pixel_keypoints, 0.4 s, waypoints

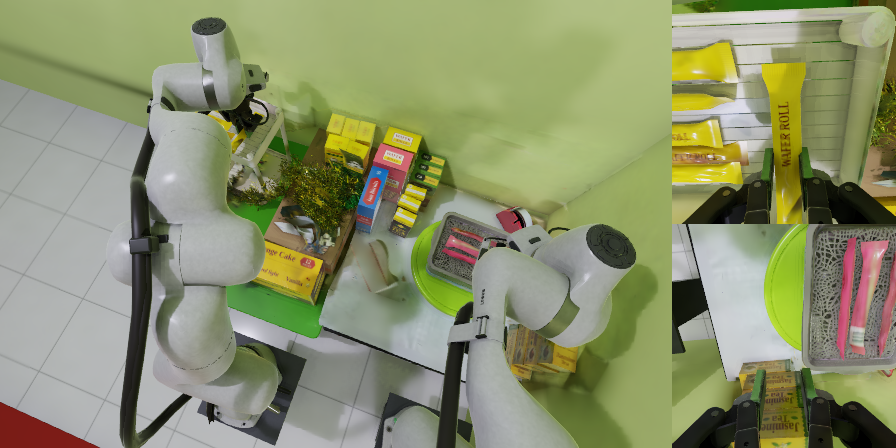R 378 151 808, 0 36 93, 39 -86 33, 35. L -264 -270 1033, -3 38 93, 91 40 -13, 25. Camera 1134, 0 -36 -93

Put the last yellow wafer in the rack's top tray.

R692582500663614502667585499 L405324530420367528410361528
